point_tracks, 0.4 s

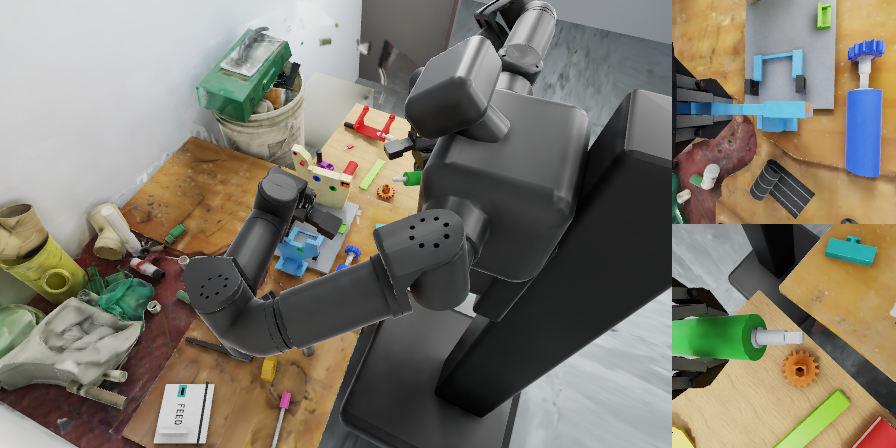R 268 -140 1287, 6 65 76, -29 -72 64, 44. L -141 31 1058, -23 49 84, -37 76 -54, 12. Camera 1028, 0 -58 -82
0: (426.5, 148.4, 1.195)
1: (427.0, 185.6, 1.266)
2: (418.3, 172.3, 1.307)
10: (286.9, 211.8, 0.957)
11: (277.8, 241.1, 1.049)
12: (283.3, 231.3, 1.066)

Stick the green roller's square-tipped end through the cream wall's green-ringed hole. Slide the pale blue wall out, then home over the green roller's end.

0: (429.2, 150.6, 1.173)
1: (422.0, 186.8, 1.245)
2: (420.7, 182.9, 1.260)
10: (286.7, 212.3, 0.955)
11: (278.7, 239.5, 1.050)
12: (282.2, 233.4, 1.061)
